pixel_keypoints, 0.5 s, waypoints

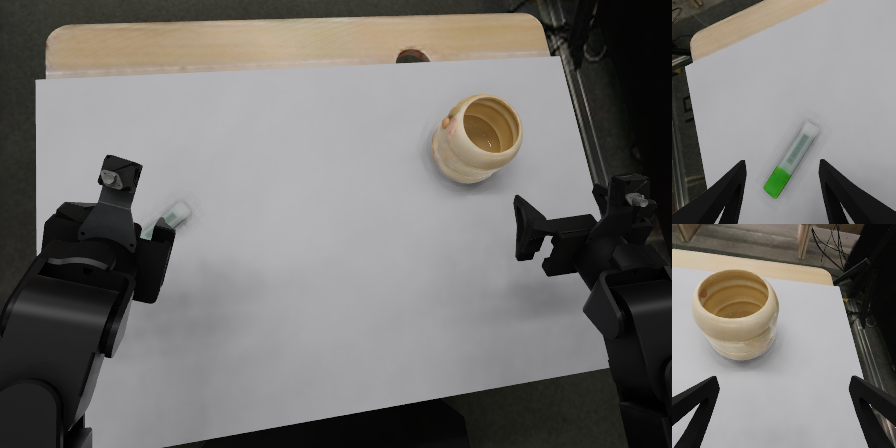R 277 -31 556, -12 -69 71, 99 -14 3, 99. L -220 -4 481, -13 -45 88, 93 26 27, 54. Base. Camera 609, 14 -22 -97

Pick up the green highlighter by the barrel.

R775574500673473500770453500 L266484520342510529285446556 B500500500
